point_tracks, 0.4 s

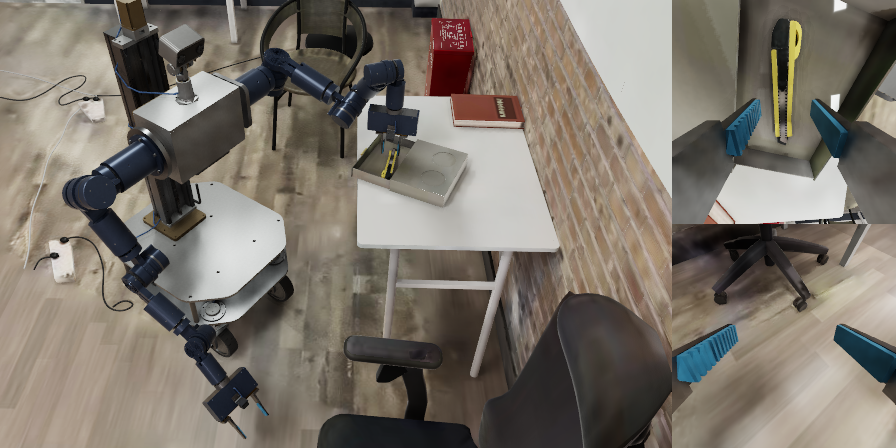R -256 623 1937, 57 81 16, -62 55 -55, 91. L 183 -247 2076, 0 71 70, -98 -16 15, 47. Base. Camera 1351, 0 -71 -70
0: (231.0, 394.2, 1.917)
1: (266.2, 410.6, 1.967)
2: (241.3, 436.7, 1.906)
10: (393.1, 120.6, 1.992)
11: (380.8, 148.9, 2.081)
12: (400.6, 151.6, 2.071)
base: (0.000, 0.000, 0.000)

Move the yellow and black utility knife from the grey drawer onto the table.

0: (231.0, 394.1, 1.917)
1: (266.2, 410.6, 1.968)
2: (241.3, 436.6, 1.906)
10: (393.1, 124.9, 2.001)
11: (381.0, 152.9, 2.090)
12: (400.1, 155.7, 2.080)
